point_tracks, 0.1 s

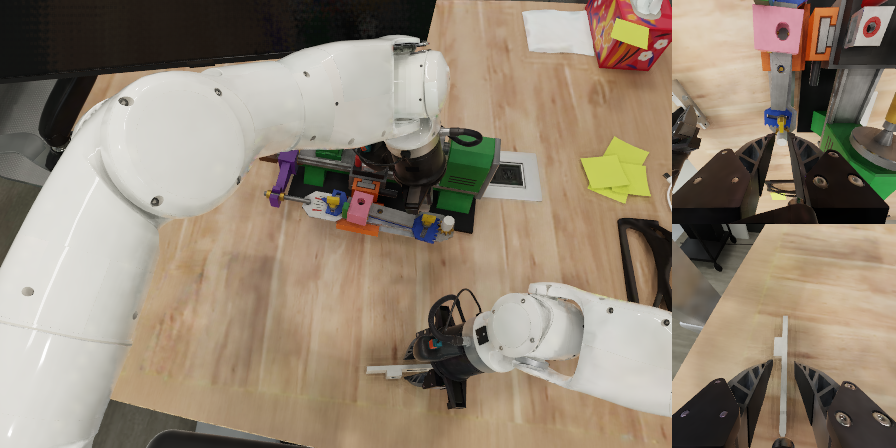R 127 231 751, -50 43 75, -6 -88 47, 27. L 150 -35 754, 28 51 82, 22 -86 46, 15. Camera 802, 0 -47 -88
0: (466.9, 350.3, 0.661)
1: (416.2, 382.0, 0.740)
2: (412.3, 352.4, 0.762)
10: (418.7, 156.1, 0.656)
11: (429.8, 193.3, 0.762)
12: (426.9, 211.5, 0.746)

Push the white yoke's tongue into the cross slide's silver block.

0: (465.9, 351.1, 0.663)
1: (415.2, 381.3, 0.744)
2: (411.7, 354.5, 0.763)
10: (418.6, 156.1, 0.656)
11: (429.8, 193.5, 0.762)
12: (427.0, 211.2, 0.746)
